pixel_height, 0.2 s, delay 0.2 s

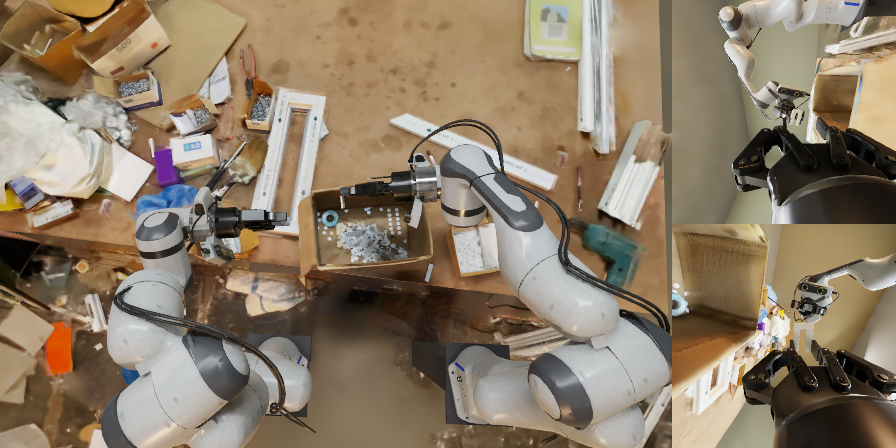R 22 929 275, -98 18 -4, -16 -96 -24, 34. L -126 929 206, 100 -1 6, 1 100 2, 56. Camera 1285, 0 98 20, 100 0 0

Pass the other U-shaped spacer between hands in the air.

R324202350481501511466 L286219351496502501501
